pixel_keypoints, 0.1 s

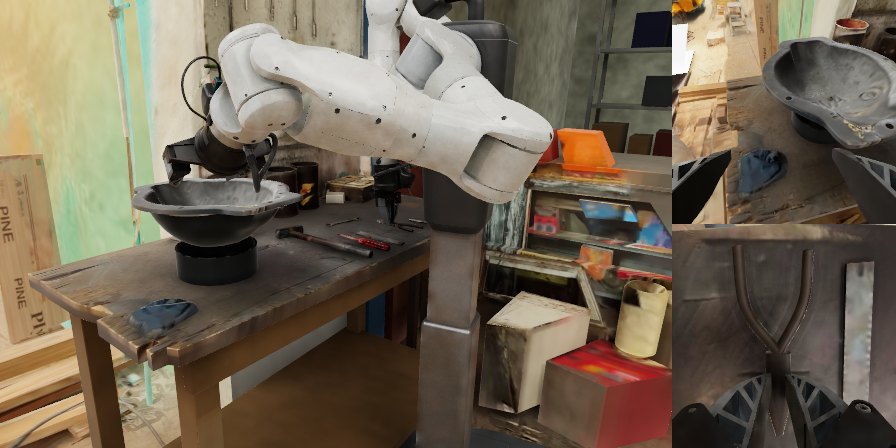R 143 -11 1364, 8 97 22, -65 22 -73, 9. L -200 -67 754, -46 35 81, 83 -16 54, 80. Camera 416, 0 -96 -29

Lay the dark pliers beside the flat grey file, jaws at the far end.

R549434502553497499549500504
